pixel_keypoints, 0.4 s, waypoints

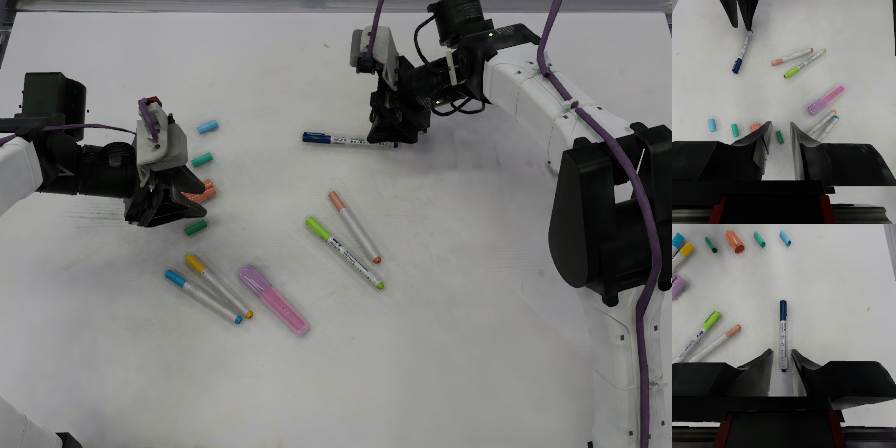R 54 -144 873, -79 18 59, 10 -90 42, 25. L -178 -35 781, 86 8 50, 16 89 -42, 32. Camera 802, -1 -41 -91

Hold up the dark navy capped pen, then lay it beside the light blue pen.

R604337554533394548534352549 L263444500363487499360430502
